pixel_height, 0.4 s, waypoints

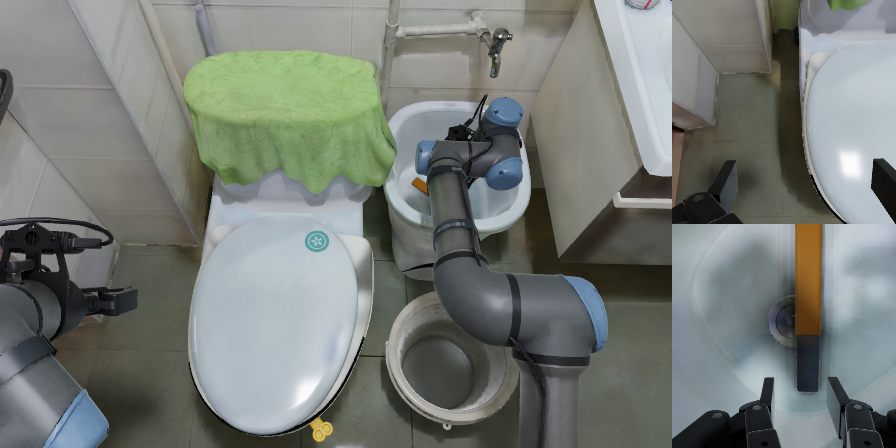R 334 1184 732, -10 100 -2, 65 8 75, 38. L -341 706 265, -2 88 48, 100 3 -1, 87. Camera 1523, 0 88 47, 100 0 0

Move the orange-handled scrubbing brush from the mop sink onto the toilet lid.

R455207235497500499501
